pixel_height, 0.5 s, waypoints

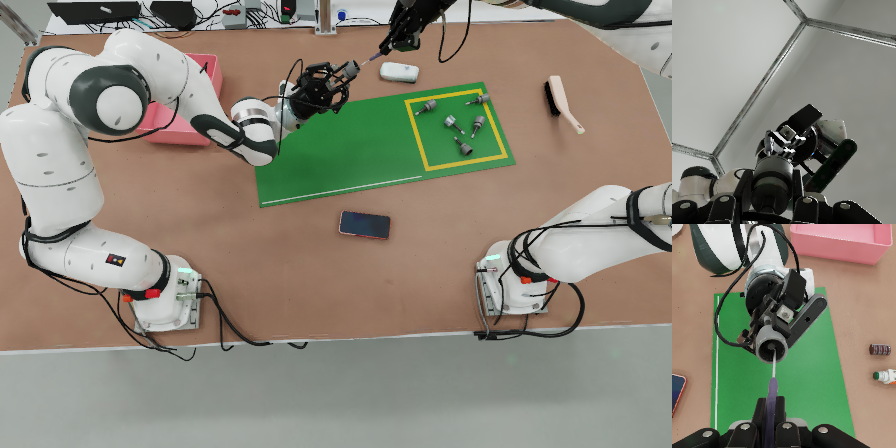R 119 585 617, -52 86 -1, -11 -5 99, 10. L 35 650 607, 76 -64 13, -59 -60 54, 32. Camera 1018, 1 95 31, 100 -1 0

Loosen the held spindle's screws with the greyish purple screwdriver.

R388051429521485501490 L351072369469527492468
